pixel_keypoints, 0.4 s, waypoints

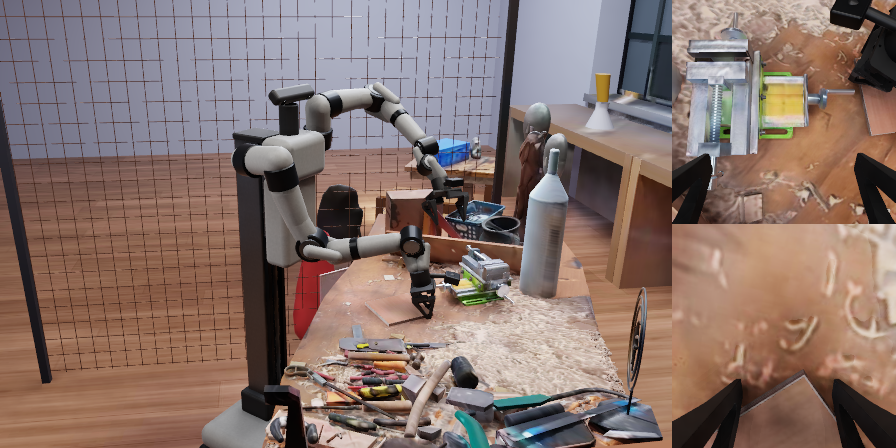R 271 253 1800, 25 92 30, -17 35 -92, 58. L 355 -14 1910, 20 94 -26, -95 12 -28, 90. Base. Camera 869, 0 -94 -34

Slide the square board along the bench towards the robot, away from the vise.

R573571505583615508581636503 L604439500597496500629489500 B500500500
